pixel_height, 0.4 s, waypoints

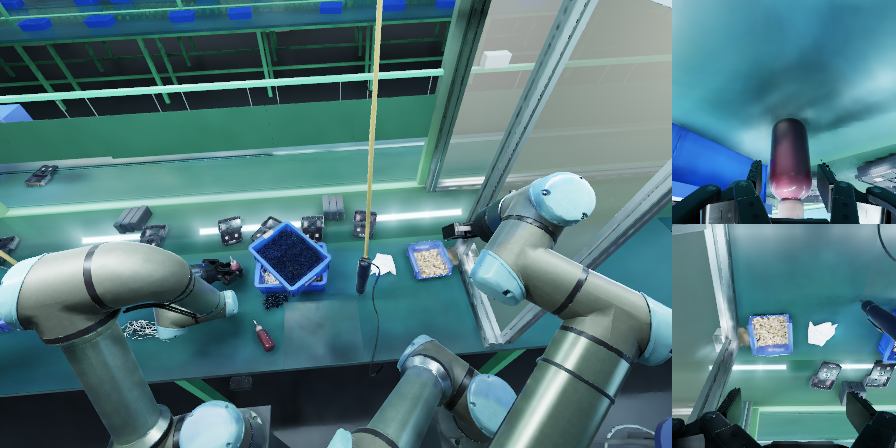R 292 571 455, -4 87 49, -100 -1 -7, 88. L -397 940 613, 44 66 61, -81 0 59, 50. Camera 999, -2 75 66, 100 3 0

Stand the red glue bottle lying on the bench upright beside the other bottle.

R466235428500500500500 L222271099482486500499
